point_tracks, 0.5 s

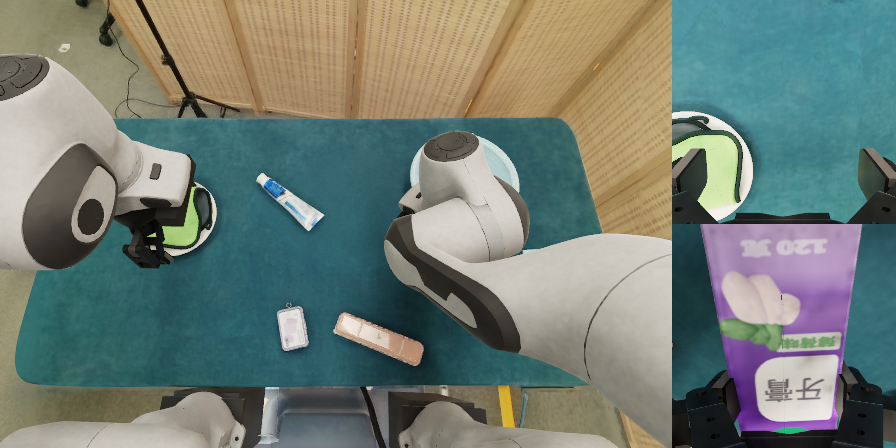R 229 82 729, 25 56 79, 70 -67 26, 46. L -266 13 588, 0 40 92, -2 92 -40, 85. Camera 853, 0 -37 -93
0: (450.1, 232.3, 0.635)
1: (439.8, 276.5, 0.720)
2: (460.0, 253.5, 0.738)
10: (134.6, 197.6, 0.478)
11: (165.6, 263.2, 0.567)
12: (178.5, 203.2, 0.609)

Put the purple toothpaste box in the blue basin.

0: (452.2, 228.9, 0.628)
1: (447.8, 267.2, 0.719)
2: (455.8, 258.1, 0.725)
